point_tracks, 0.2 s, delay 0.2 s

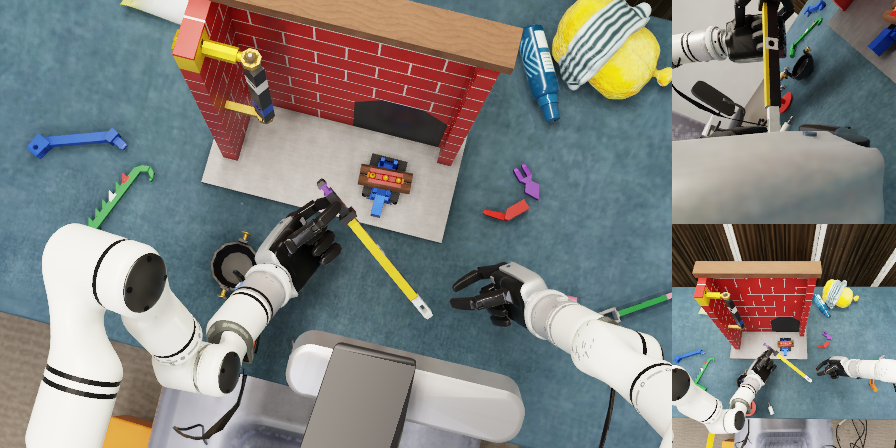R 163 97 1233, -97 5 25, 21 -39 90, 29, tips -13 75 129, -11 126 134, -17 90 80, -35 89 75, -54 94 72. L 3 -28 1193, 60 -77 -20, -4 -27 96, 18, tips 20 75 128, 23 117 134, 24 86 78, 40 87 71, 58 93 65. Camera 1360, 0 -18 -98
0: (544.8, 291.8, 1.203)
1: (453.5, 303.2, 1.211)
2: (456.6, 286.9, 1.255)
3: (-0.013, 0.075, 0.129)
4: (-0.011, 0.126, 0.134)
5: (-0.017, 0.090, 0.080)
6: (-0.035, 0.089, 0.075)
7: (-0.054, 0.094, 0.072)
10: (285.2, 271.8, 1.216)
11: (338.1, 199.2, 1.211)
12: (339.2, 206.2, 1.175)
13: (0.020, 0.075, 0.128)
14: (0.023, 0.117, 0.134)
15: (0.024, 0.086, 0.078)
16: (0.040, 0.087, 0.071)
17: (0.058, 0.093, 0.065)

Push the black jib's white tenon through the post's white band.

0: (545.0, 291.6, 1.203)
1: (453.4, 304.2, 1.208)
2: (457.0, 285.6, 1.258)
3: (-0.013, 0.075, 0.128)
10: (240.5, 282.0, 1.159)
11: (250.0, 189.3, 1.165)
12: (250.8, 189.5, 1.145)
